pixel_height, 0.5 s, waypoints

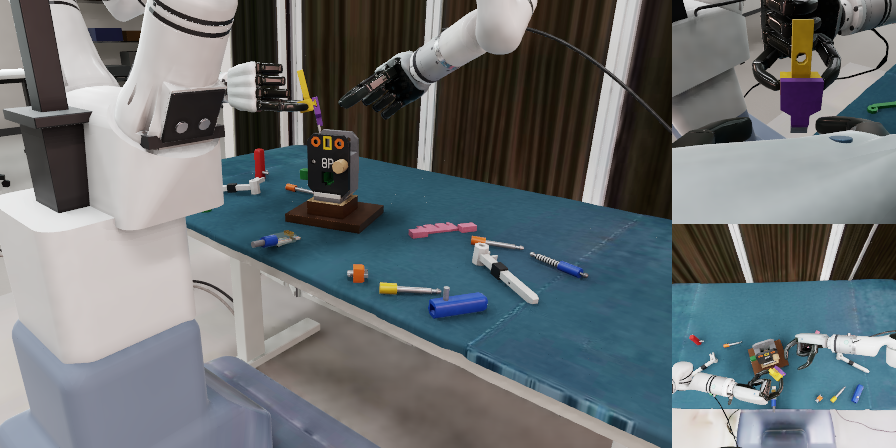R 15 113 905, -96 26 -8, -5 12 99, 49, tips -13 92 128, -26 130 150, -24 69 86, -40 74 73, -55 78 62. L -56 122 917, 97 26 2, 6 -12 -99, 39, tips -12 92 124, 3 127 151, 10 72 83, 28 75 80, 45 79 71. Camera 377, 0 35 94, 100 0 0

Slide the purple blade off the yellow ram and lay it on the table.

R337106255500500500507t500500500i500499500 L304106255500501500461t500500500i500499500
